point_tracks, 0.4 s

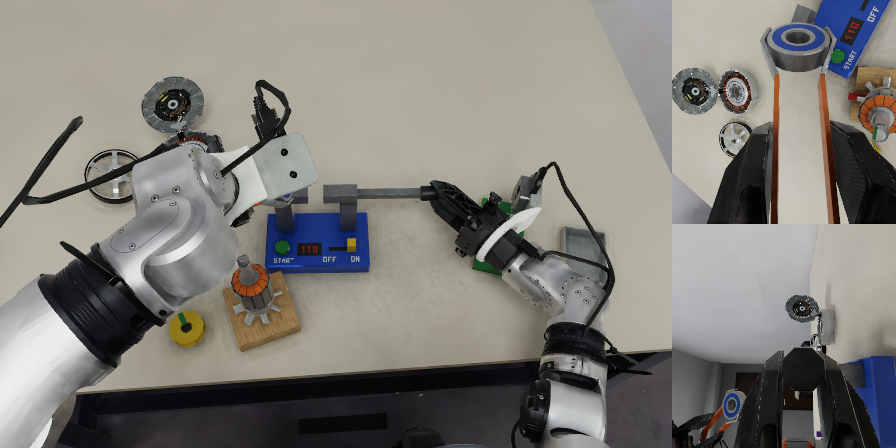R 131 -42 697, -68 -64 37, 0 50 87, 19. L -101 -29 538, 5 -2 100, 36 93 0, 30. Camera 687, 0 -50 -87
0: (509.4, 252.6, 0.653)
1: (438.6, 183.6, 0.680)
2: (433.7, 200.0, 0.714)
10: (199.2, 190.4, 0.418)
11: (244.4, 218.4, 0.538)
12: (226.4, 172.1, 0.538)

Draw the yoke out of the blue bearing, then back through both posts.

0: (496.7, 252.4, 0.653)
1: (426.5, 184.1, 0.682)
2: (422.6, 199.0, 0.712)
10: (92.0, 277.2, 0.420)
11: (211.0, 252.9, 0.517)
12: (200.1, 236.4, 0.521)
